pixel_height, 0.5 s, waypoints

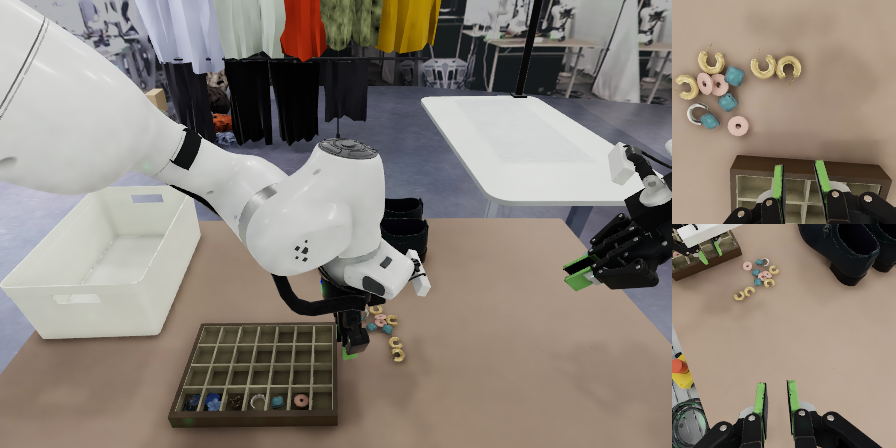R 343 370 405, -53 82 22, 38 0 92, 22. L 15 517 402, 1 100 0, 25 0 -97, 32. Camera 577, 0 57 82, 100 0 0

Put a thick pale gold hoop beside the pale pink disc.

R578275207500500500499 L398301057500500501501
